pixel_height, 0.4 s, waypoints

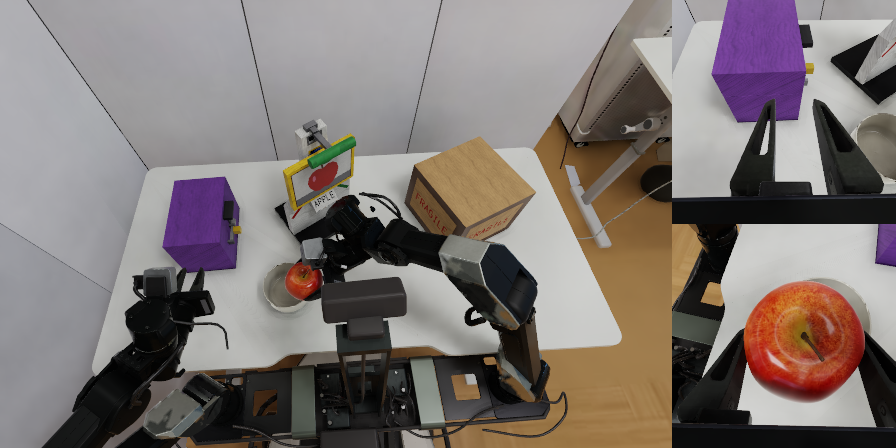R -79 705 286, -78 59 -22, -28 0 96, 76. L -288 627 268, -5 34 94, 100 0 6, 30. Camera 829, -2 86 52, 100 2 0

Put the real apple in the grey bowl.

R291277112500501500460 L192274203500500500499
